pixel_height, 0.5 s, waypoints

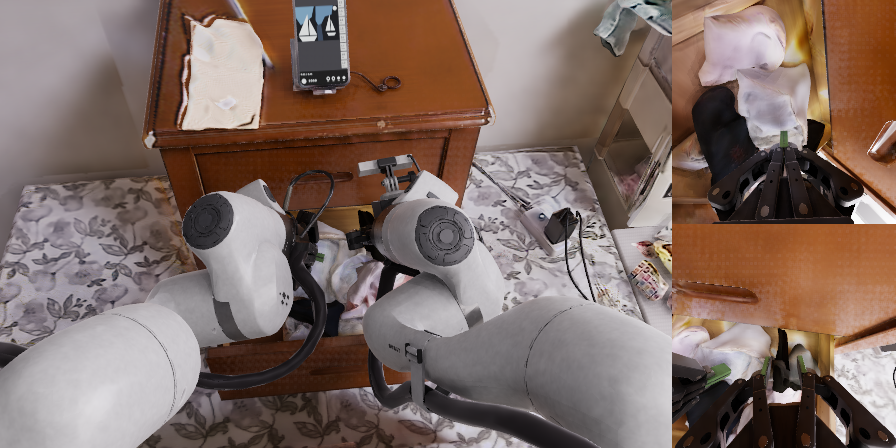R 71 841 609, -16 79 59, 96 -1 27, 46. L -34 863 574, 33 85 42, 26 -51 82, 0. Camera 1123, 0 80 60, 100 0 0

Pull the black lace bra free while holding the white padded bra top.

R375235259500501501499 L316261244500501500500
